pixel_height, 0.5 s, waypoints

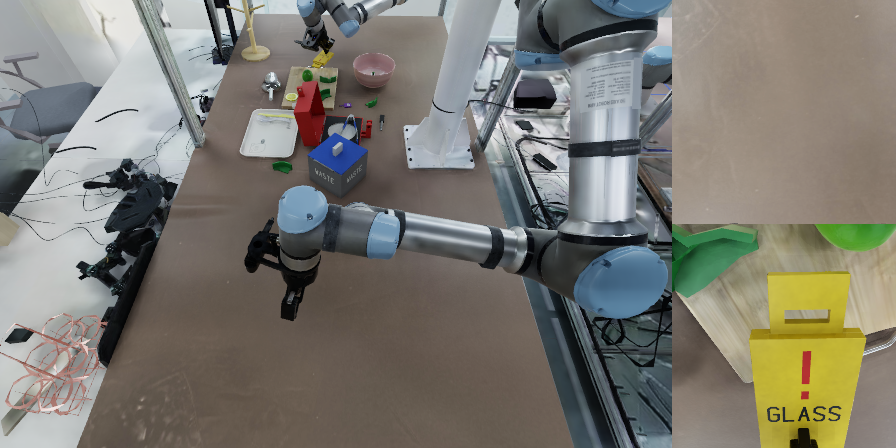R -52 896 1700, 24 86 45, -88 0 47, 9. L -88 730 323, -11 99 -5, 24 7 97, 87. Camera 1005, 0 81 58, 100 0 0

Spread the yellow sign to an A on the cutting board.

R319044097497509501491 L298298275500500500501
